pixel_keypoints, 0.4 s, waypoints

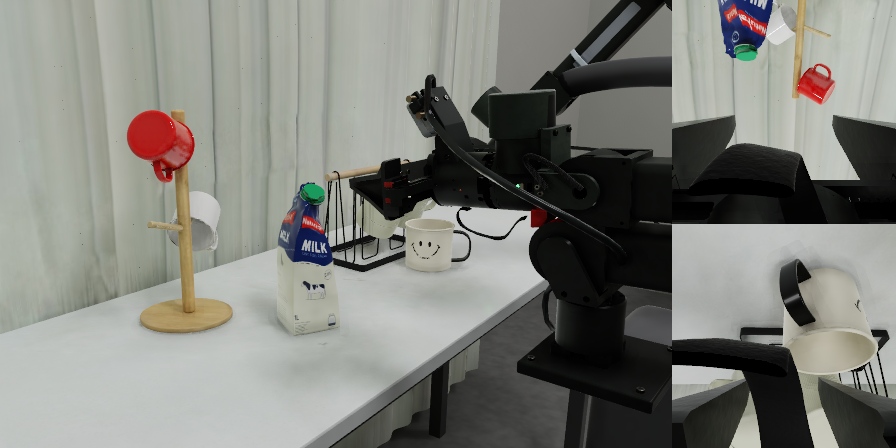R 238 -47 1204, -48 65 58, -64 19 -75, 52. L 52 -53 730, -77 -8 64, -64 23 -74, 84. Camera 374, 1 -97 -24

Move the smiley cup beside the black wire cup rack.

R646411521621479513603487518 L638437500
